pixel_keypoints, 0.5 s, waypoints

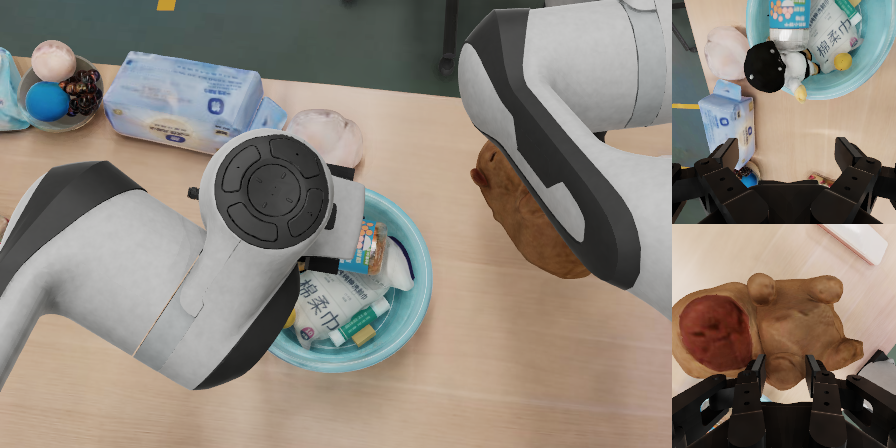R 241 -45 817, 10 58 81, 51 67 -54, 34. L -93 -12 766, -17 2 98, -17 98 -5, 85. Camera 1020, 0 -27 -96

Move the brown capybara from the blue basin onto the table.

R777286588761382569769400591 L539519566505587558521445555
